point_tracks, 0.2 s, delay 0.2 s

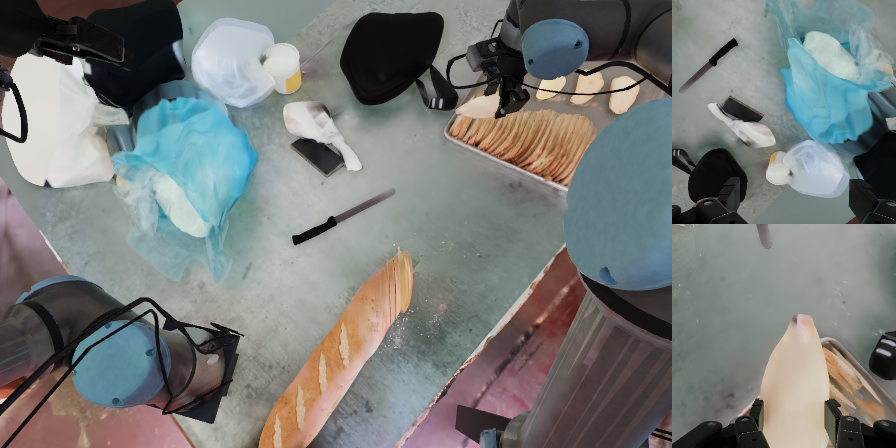R 337 -255 810, 12 38 92, -23 -89 39, 52. L -315 -220 514, 19 -8 98, -97 -14 18, 88. Camera 892, -11 -38 -92
0: (512.8, 59.7, 0.700)
1: (502.4, 116.8, 0.796)
2: (488.8, 90.5, 0.824)
10: (9.2, 19.8, 0.396)
11: (67.1, 57.0, 0.523)
12: (136.4, 62.4, 0.504)

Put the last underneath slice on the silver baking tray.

0: (523.1, 31.7, 0.813)
1: (518.4, 82.1, 0.910)
2: (495.3, 65.0, 0.937)
